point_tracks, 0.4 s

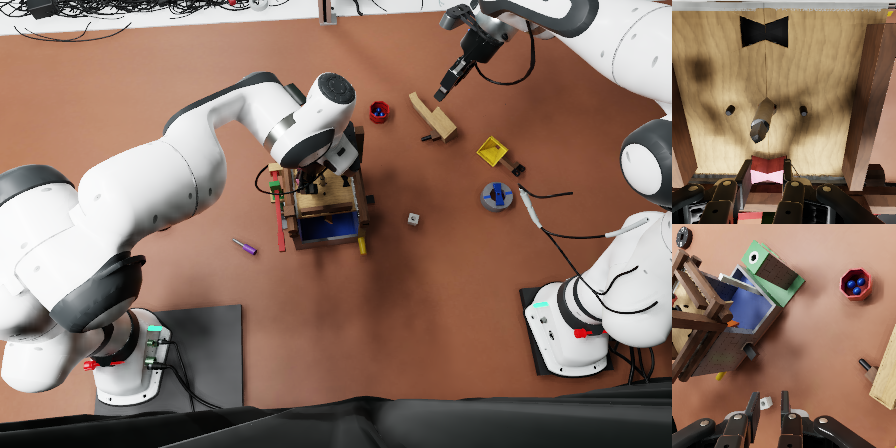R 246 -303 1070, -44 58 69, 51 -48 72, 22. L -82 -97 1086, -25 37 89, 14 93 -35, 30. Camera 1171, -1 -35 -94
0: (475.0, 50.9, 0.987)
1: (438.6, 96.3, 1.055)
2: (444.7, 91.5, 1.085)
10: (311.2, 157.6, 0.978)
11: (302.4, 192.6, 1.077)
12: (299.9, 173.9, 1.094)

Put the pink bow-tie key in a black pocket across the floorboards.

10: (311.2, 157.7, 0.979)
11: (302.7, 195.5, 1.075)
12: (299.7, 171.1, 1.097)
